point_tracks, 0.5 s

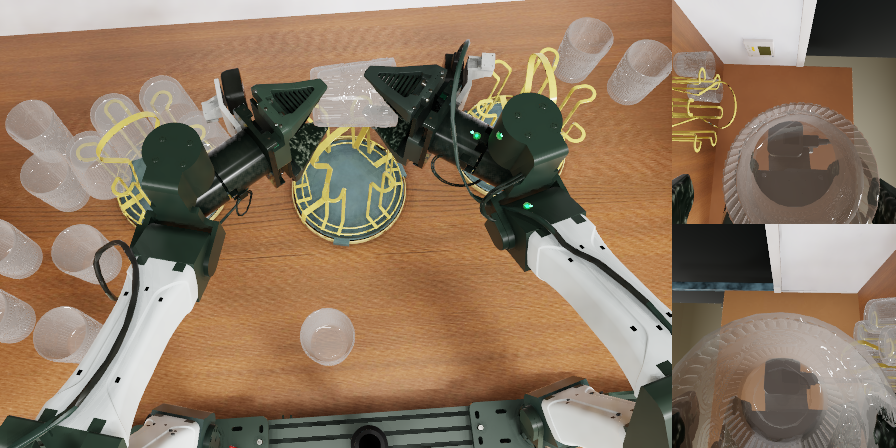R 45 -150 655, -85 -49 19, 2 33 94, 77. L -22 -134 659, 78 -58 22, 0 -35 -94, 84. Camera 903, -2 -34 -94
0: (466.3, 142.9, 0.632)
1: (376.2, 70.6, 0.609)
2: (372.4, 116.7, 0.700)
10: (232.7, 167.5, 0.633)
11: (315.3, 84.0, 0.610)
12: (318.3, 132.6, 0.708)

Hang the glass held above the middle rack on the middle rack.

0: (466.2, 143.4, 0.633)
1: (375.5, 82.0, 0.629)
2: (373.3, 108.6, 0.683)
10: (237.8, 159.3, 0.630)
11: (318.5, 72.8, 0.605)
12: (322.7, 121.9, 0.703)
